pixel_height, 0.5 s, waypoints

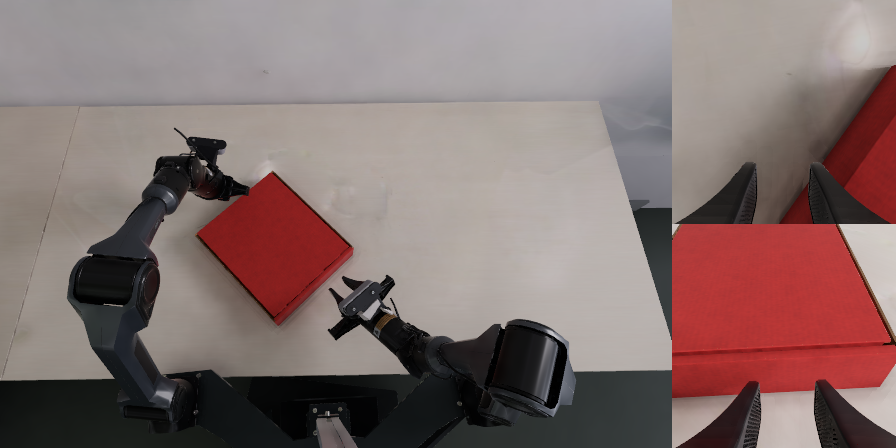R 11 874 204, -60 48 64, 74 2 68, 30. L -261 877 435, 7 95 31, 98 -2 -18, 29. Camera 956, 0 93 37, 100 0 0

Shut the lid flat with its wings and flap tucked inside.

R343291080500498498501 L214178111508497501501
